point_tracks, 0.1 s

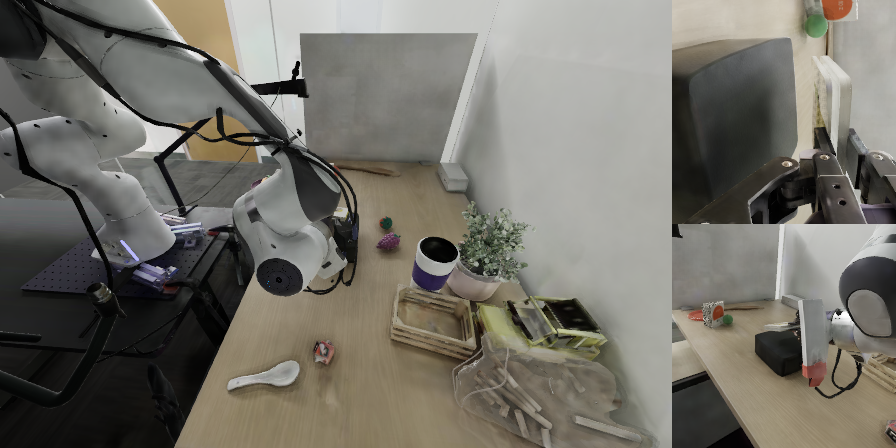R -20 -19 673, 17 -28 94, 11 -95 -31, 14. Camera 539, 0 -78 -62
0: (318.5, 230.6, 0.560)
1: (328.3, 223.0, 0.678)
2: (329.5, 211.3, 0.668)

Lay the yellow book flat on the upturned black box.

0: (323.4, 239.6, 0.571)
1: (331.2, 225.3, 0.685)
2: (331.5, 218.6, 0.678)
